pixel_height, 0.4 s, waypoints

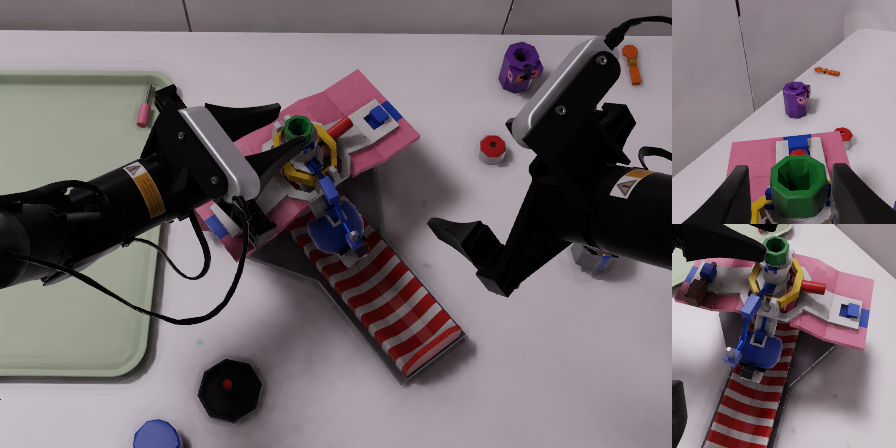R 108 595 319, -56 64 52, 62 -9 78, 98. L -60 674 414, 78 22 58, 57 9 -81, 34. Camera 864, -1 90 43, 100 1 0

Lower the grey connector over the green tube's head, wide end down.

R488181268500500500501 L279134193501501499499
